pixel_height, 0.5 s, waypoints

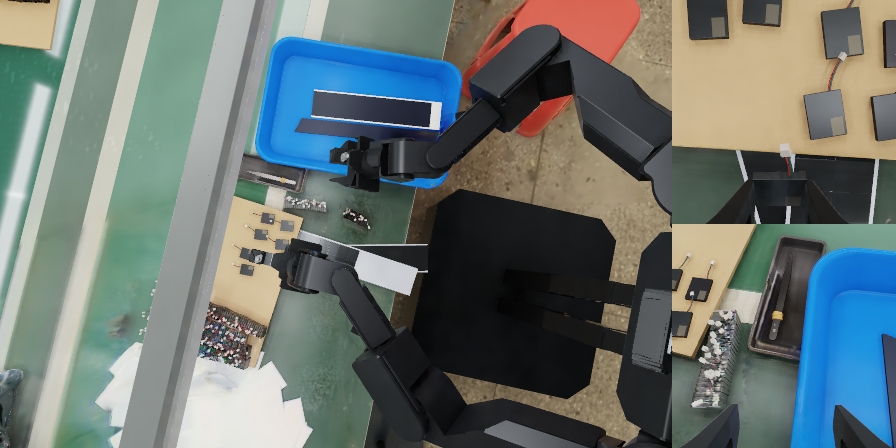R -4 1004 171, -74 67 2, 4 1 100, 45. L -101 1060 -21, -33 94 9, 24 -1 97, 23. Camera 1133, 0 100 6, 100 0 0

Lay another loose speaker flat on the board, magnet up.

R336169129500500500501 L277261025497497492497
